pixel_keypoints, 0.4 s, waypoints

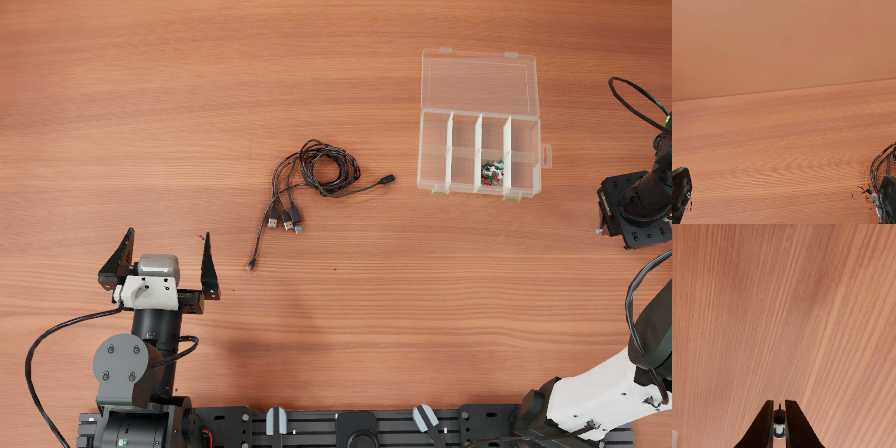R 410 6 852, 0 32 95, 19 93 -31, 7. L -216 21 737, 2 -93 38, 99 6 11, 93. Camera 881, -1 -30 -96

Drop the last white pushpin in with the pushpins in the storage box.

R712391507681433505688450508 L322661500
